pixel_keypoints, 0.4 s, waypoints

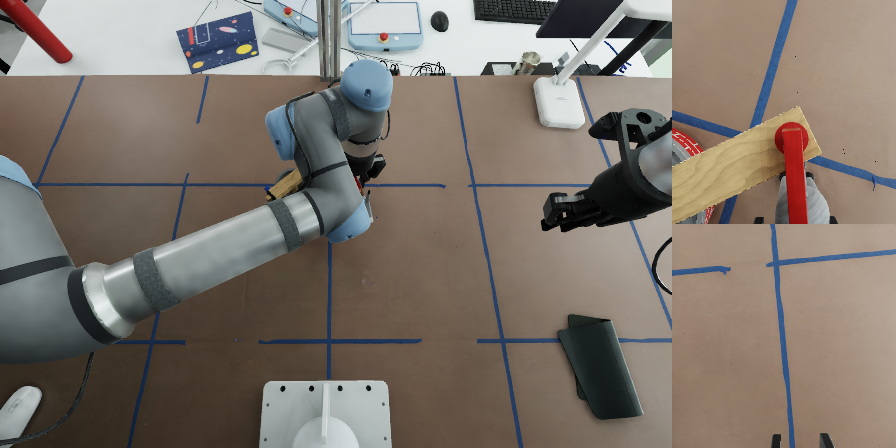R 388 0 498, -1 35 94, 100 9 -3, 30. L 40 -94 702, -1 35 94, 95 -28 11, 46. Camera 696, 1 -35 -94

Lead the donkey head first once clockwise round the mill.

R784454500704498500736502500 L521402498521441494514444502
